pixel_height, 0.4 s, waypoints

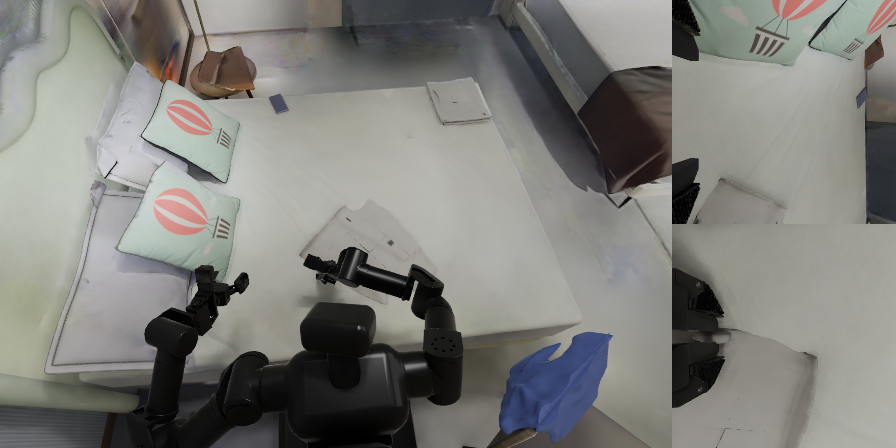R -85 1373 578, -34 84 41, 40 -26 88, 10. L -381 1115 471, 8 57 82, 100 -3 -8, 82. Camera 1394, -1 86 51, 100 2 0

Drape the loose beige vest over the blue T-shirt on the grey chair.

R322263088491502510490 L231271279500500500500
